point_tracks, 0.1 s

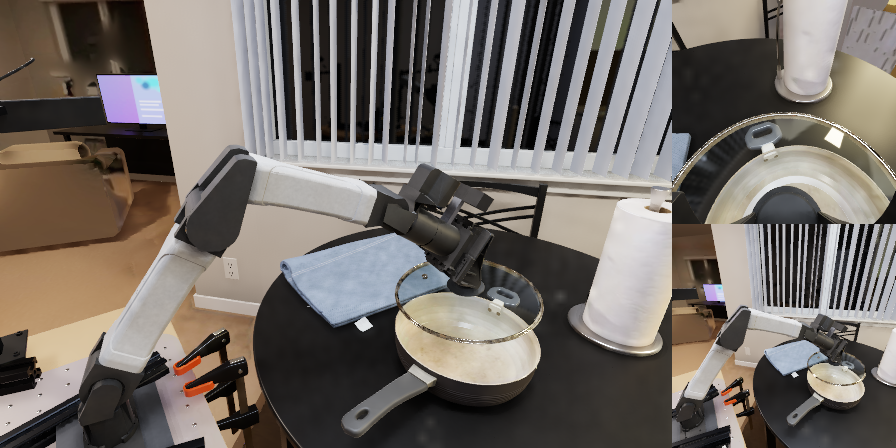R 243 100 713, 79 36 49, 35 37 -86, 48. Camera 563, -1 -92 -40
0: (421.2, 256.3, 0.655)
1: (453.6, 268.3, 0.742)
2: (477.0, 286.2, 0.684)

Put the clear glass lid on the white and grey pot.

0: (420.7, 270.0, 0.664)
1: (457.6, 289.2, 0.734)
2: (466.1, 296.2, 0.712)
